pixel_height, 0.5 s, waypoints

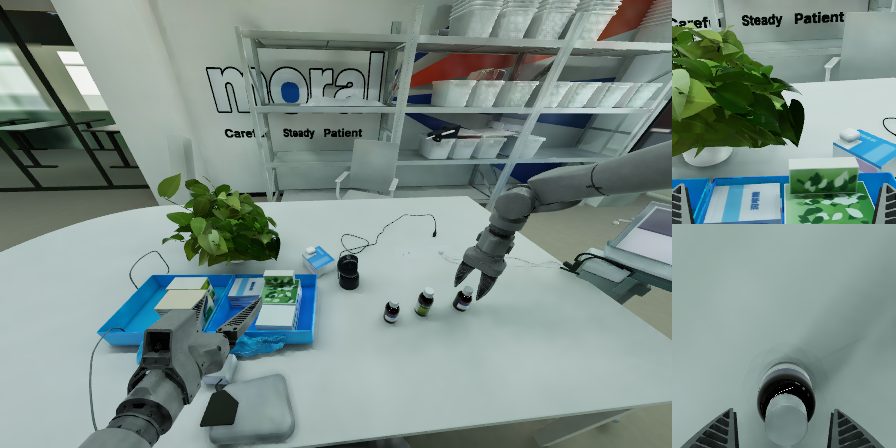R 451 561 453, 0 100 0, 65 0 -76, 60. L -243 426 304, -2 33 95, 100 3 1, 119. Base. Camera 658, 1 55 83, 100 -1 0

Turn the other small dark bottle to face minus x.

R479282155498500499501 L233302231500500500500 B500500500
